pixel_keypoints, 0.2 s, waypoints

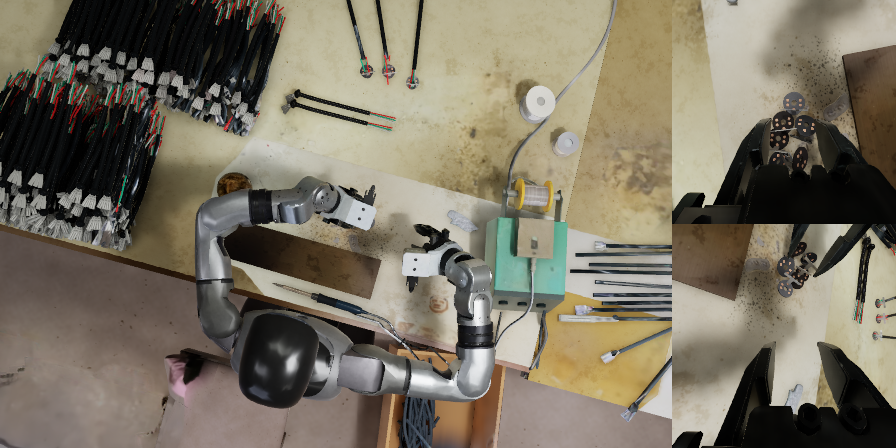R 158 26 1370, -47 -37 81, 5 -92 -39, 39. L 43 -20 1415, 49 23 84, -43 90 0, 41. Camera 1452, 0 -10 -99

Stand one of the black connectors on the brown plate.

R619561500581541499584505500 L495458501517503500528467502
